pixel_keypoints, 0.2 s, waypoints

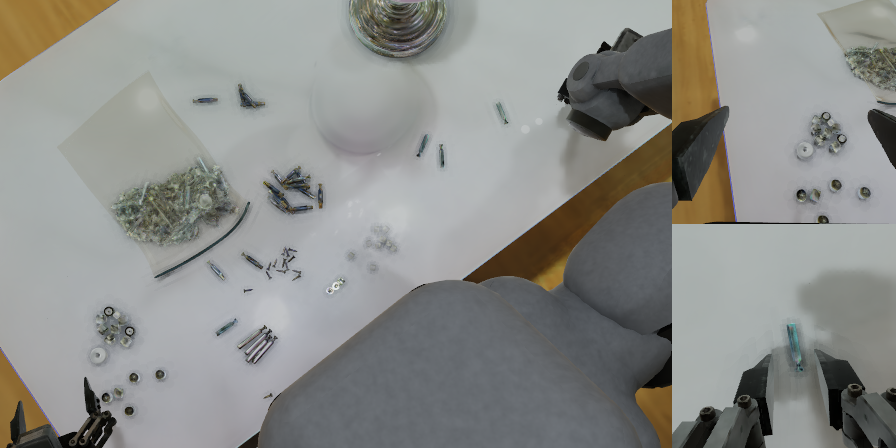R 383 -186 1437, 14 -7 99, 86 50 -9, 31. L -370 221 1206, -28 -67 69, 94 -34 5, 88. Camera 1420, 0 -16 -99

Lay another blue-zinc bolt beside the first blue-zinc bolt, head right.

R756314505733312504756328505
